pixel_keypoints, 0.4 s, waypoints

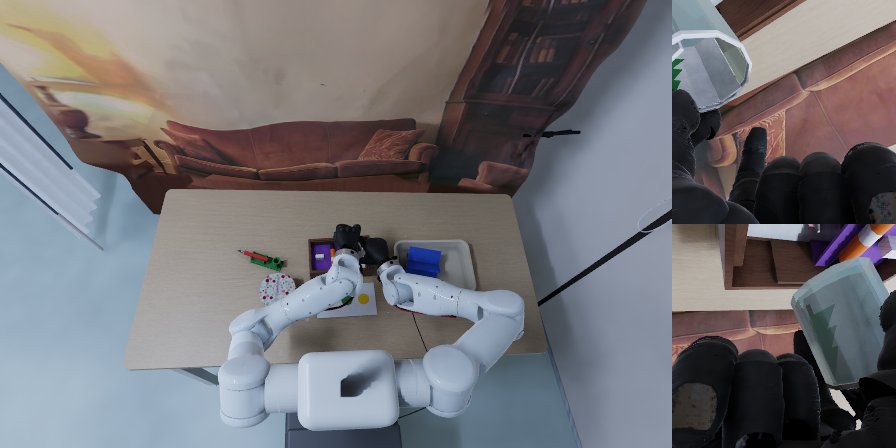R 90 103 1393, -78 12 61, -17 90 -39, 55, tips -7 -110 196, 0 -178 198, -5 -135 119, 4 -134 105, 26 -135 103. L 60 52 1356, 34 15 93, -12 -97 21, 52, tips 3 121 197, 10 186 196, -2 143 106, 14 142 90, 39 133 86. Camera 1410, 0 -50 -87

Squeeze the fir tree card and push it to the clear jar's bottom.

R552537500525529498522553502t500500500i500500500m500500500 L505516505515505505518539503t500500500i501499500
